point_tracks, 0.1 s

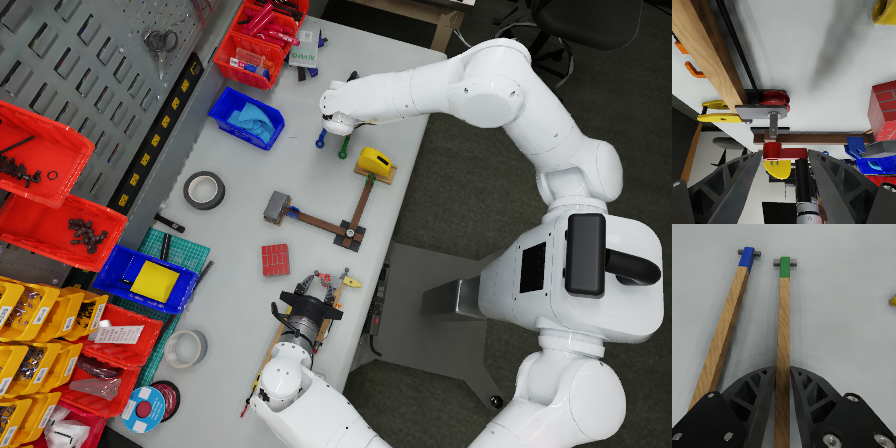R 58 -320 1061, 16 -21 97, 95 30 -9, 11. L -36 136 891, 26 -55 79, -94 -33 8, 40. Camera 966, 0 -27 -96
0: (350.8, 112.2, 0.945)
1: (350.5, 114.7, 1.062)
2: (360.4, 117.5, 1.059)
10: (305.9, 314.9, 0.796)
11: (310.4, 274.5, 0.893)
12: (332.9, 282.7, 0.888)

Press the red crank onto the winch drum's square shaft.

0: (350.7, 112.3, 0.945)
1: (352.2, 115.3, 1.062)
2: (358.6, 117.1, 1.060)
10: (305.9, 314.8, 0.799)
11: (312.4, 275.5, 0.896)
12: (330.6, 282.1, 0.892)
